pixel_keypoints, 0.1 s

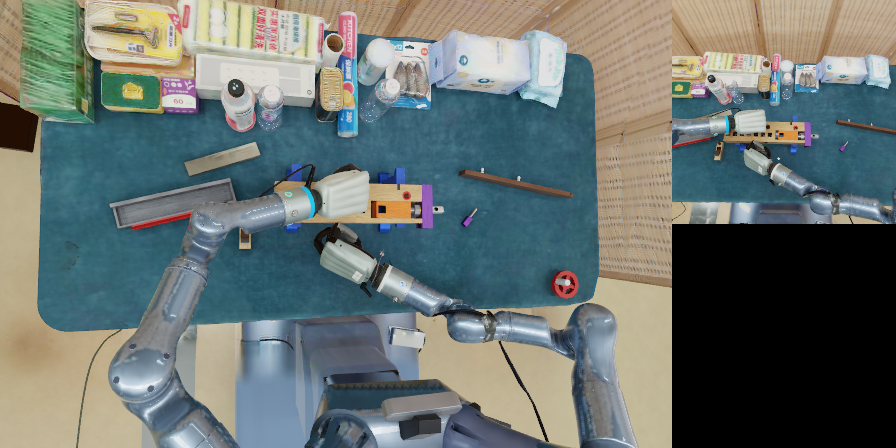R 4 13 857, -15 -48 87, -98 -4 -19, 29, tips -18 96 116, -36 120 140, -40 78 98, -55 78 85, -68 79 71. L 8 -69 811, -11 -18 98, 99 0 11, 0, tips -9 101 103, 11 107 141, 17 79 86, 33 80 75, 51 81 70. Camera 948, 20 -4 -98

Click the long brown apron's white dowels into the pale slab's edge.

R514562469517515474492513472i500500500 L512462507507452506498452506t500500501i500499500l500500500
